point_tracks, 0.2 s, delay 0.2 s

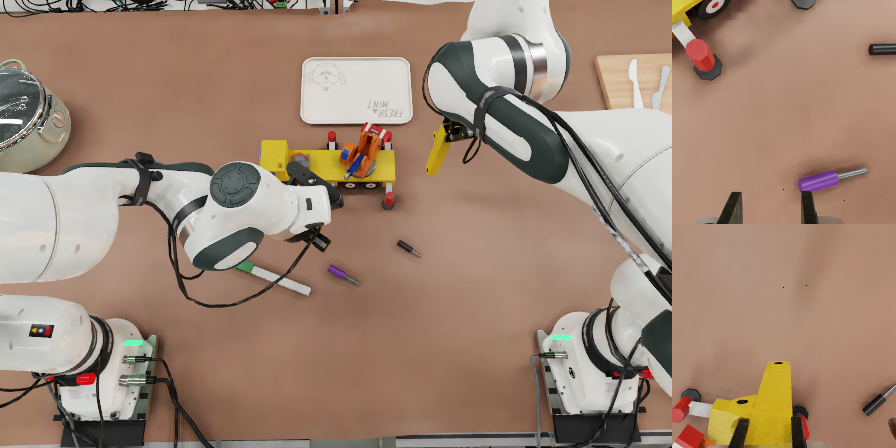R 228 -187 891, -2 37 93, 18 92 -36, 27. L -46 25 932, 28 23 93, 76 55 -36, 38. Camera 1033, -1 -35 -94
0: (466.3, 93.2, 0.779)
1: (445.9, 121.8, 0.899)
2: (452.2, 141.3, 0.882)
10: (293.5, 223.0, 0.820)
11: (324.5, 243.7, 0.922)
12: (304.3, 228.6, 0.942)

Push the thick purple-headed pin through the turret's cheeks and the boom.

0: (467.5, 91.9, 0.777)
1: (450.5, 124.8, 0.893)
2: (453.1, 133.4, 0.886)
10: (311.3, 232.5, 0.856)
11: (325.8, 261.8, 0.957)
12: (322.5, 236.9, 0.977)
